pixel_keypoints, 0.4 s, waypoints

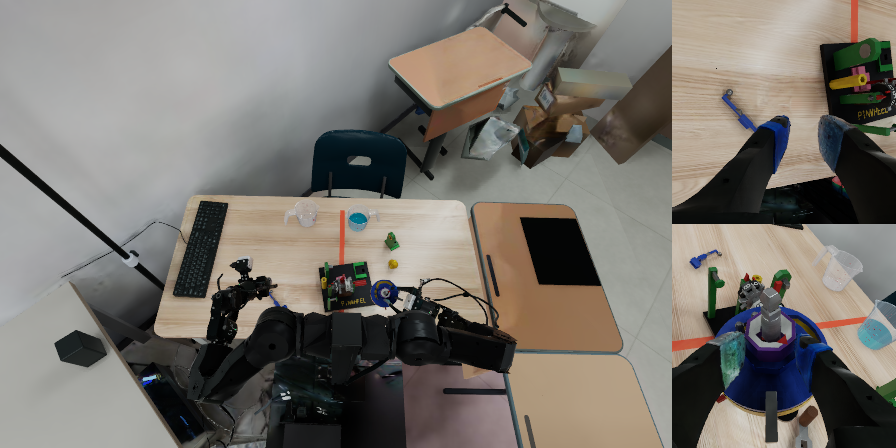R 166 223 1112, -85 -31 43, 41 -89 18, 31. L -220 183 1113, 35 -10 93, 92 -16 -36, 19. Camera 1268, 2 -50 -87

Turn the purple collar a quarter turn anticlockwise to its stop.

R584655498555618518559613512 L409601500438585498425587502
